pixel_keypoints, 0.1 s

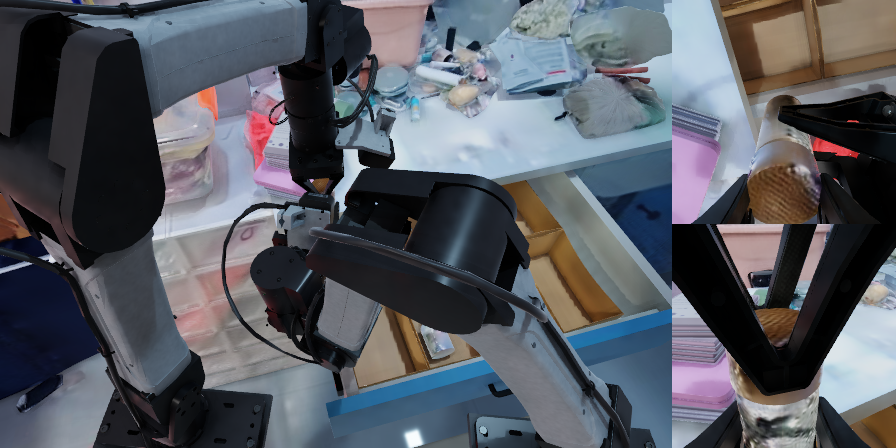R -18 -23 630, 21 -78 59, 98 14 -16, 33. L -20 -56 594, 7 59 80, 4 80 -59, 34. Camera 567, -5 -59 -80

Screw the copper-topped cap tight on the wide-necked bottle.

R467574491475469488501476492 L476345506484461512488428499
